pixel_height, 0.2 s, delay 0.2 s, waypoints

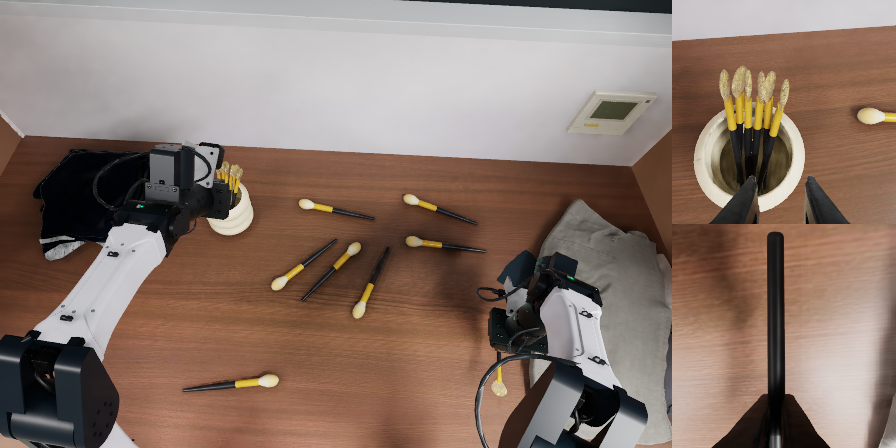R 339 842 190, -6 100 -7, 98 4 -21, 6. L -211 711 456, 17 71 69, 98 -6 -18, 23. Camera 903, 2 88 47, 100 -2 0

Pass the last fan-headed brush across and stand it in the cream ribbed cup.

R464300113499544516494 L223207205508491471518
